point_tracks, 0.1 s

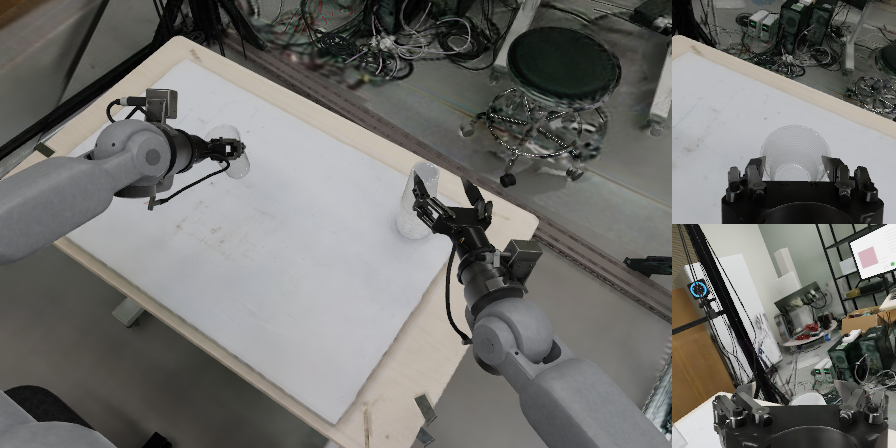R 167 -77 936, -22 -75 62, 93 4 38, 87. L -201 -143 1071, 26 -17 95, 96 8 -25, 63. Camera 1004, 0 -53 -85
0: (466.1, 233.0, 0.861)
1: (410.3, 174.0, 0.916)
2: (467.2, 178.8, 0.956)
10: (195.1, 149.3, 0.957)
11: (248.0, 147.4, 1.060)
12: (206.9, 145.4, 1.082)

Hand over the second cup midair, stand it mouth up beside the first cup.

0: (465.9, 237.5, 0.867)
1: (408.7, 181.4, 0.925)
2: (467.8, 181.8, 0.960)
10: (183.6, 151.4, 0.971)
11: (232.5, 151.1, 1.080)
12: (192.3, 148.6, 1.095)
